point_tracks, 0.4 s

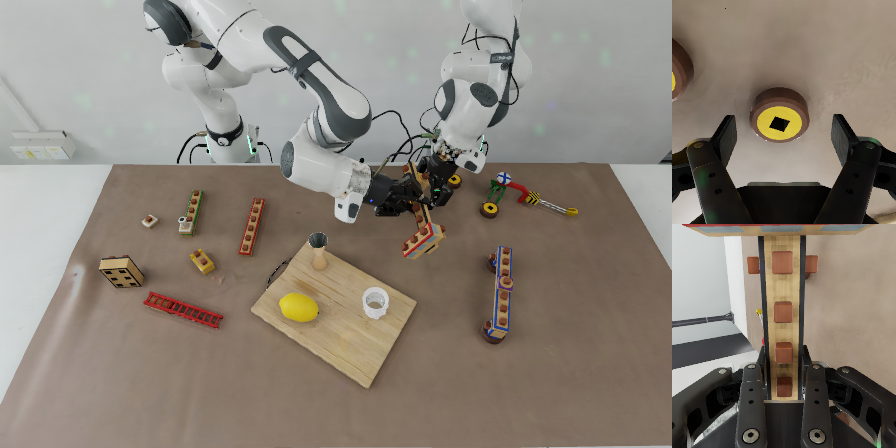R 198 -46 921, 86 24 44, -50 54 68, 32. L 248 -72 1116, -24 63 73, 30 77 -56, 74. Camera 897, 1 -59 -81
0: (378.5, 190.4, 0.868)
1: (427.2, 198.2, 0.903)
2: (413.0, 210.8, 0.939)
10: (441.2, 167.6, 1.028)
11: (429.9, 211.0, 1.090)
12: (415.9, 187.0, 1.143)

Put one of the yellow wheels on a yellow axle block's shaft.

0: (378.5, 190.5, 0.868)
1: (422.7, 202.2, 0.915)
2: (417.1, 207.1, 0.928)
10: (438.7, 168.3, 1.031)
11: (427.1, 211.4, 1.093)
12: (413.5, 187.3, 1.145)
